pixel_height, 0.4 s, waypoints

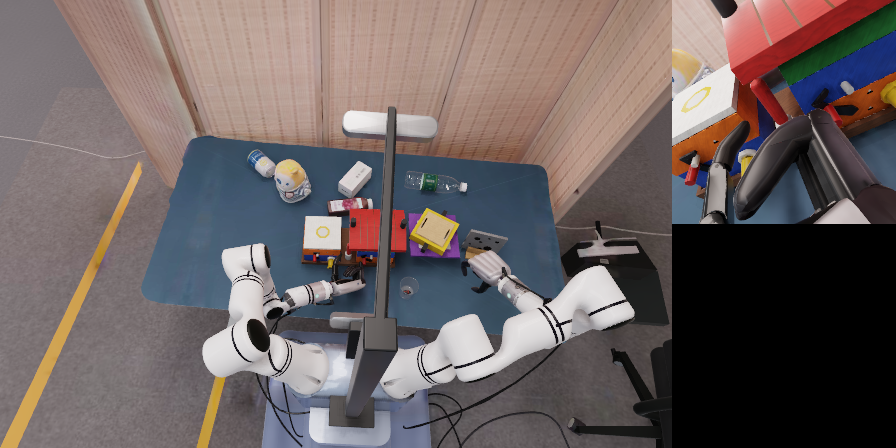R 405 1145 457, -37 92 -10, -38 -5 92, 38, tips -18 89 125, -33 121 148, -32 73 91, -46 74 76, -62 80 65. L 56 1223 558, 3 35 94, 87 44 -19, 65, tips 21 81 130, 41 135 149, 35 74 84, 48 75 70, 64 78 60. Camera 1301, 1 87 49, 100 -1 0

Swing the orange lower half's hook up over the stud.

R470281156500500500506t500500500i500499500m500500500 L354259093500500500508t500501499i500500500l500500500
